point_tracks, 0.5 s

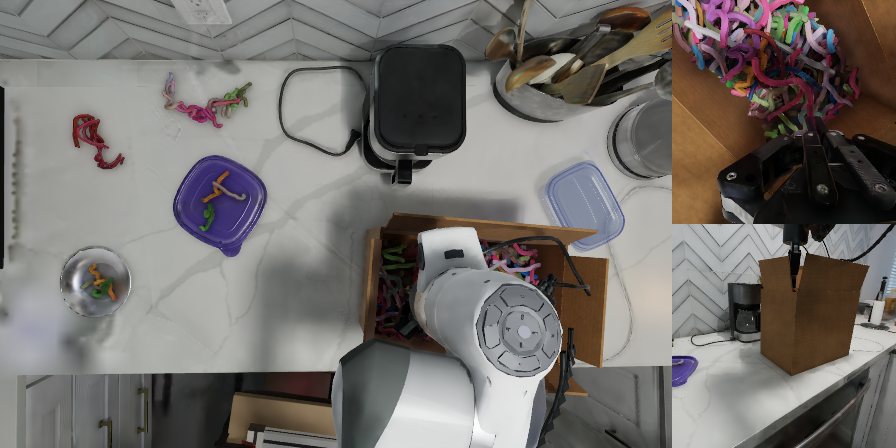R 122 102 708, -5 4 100, -63 77 -6, 5. Camera 967, 3 -3 -100
0: (438.4, 301.6, 0.588)
1: (422.5, 285.6, 0.709)
2: (412.2, 298.5, 0.707)

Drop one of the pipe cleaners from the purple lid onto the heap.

0: (439.5, 300.5, 0.597)
1: (424.4, 285.0, 0.718)
2: (416.1, 295.3, 0.717)
